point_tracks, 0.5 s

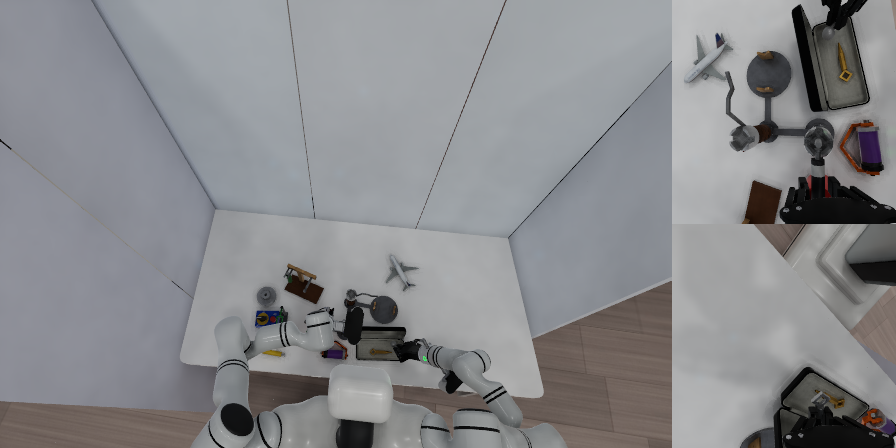R 204 407 1241, -43 17 88, -76 45 -46, 10. L -22 314 1227, 6 21 98, -18 96 -20, 30. Camera 1349, -1 -46 -89
0: (421.6, 353.3, 1.135)
1: (401.5, 345.9, 1.248)
2: (395.2, 351.5, 1.234)
10: (326.1, 322.9, 1.110)
11: (327.9, 329.3, 1.222)
12: (330.7, 313.6, 1.232)

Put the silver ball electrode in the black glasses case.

0: (419.5, 354.1, 1.155)
1: (398.8, 347.6, 1.265)
2: (394.7, 351.2, 1.256)
10: (326.0, 322.9, 1.110)
11: (327.8, 329.3, 1.222)
12: (330.7, 313.6, 1.232)
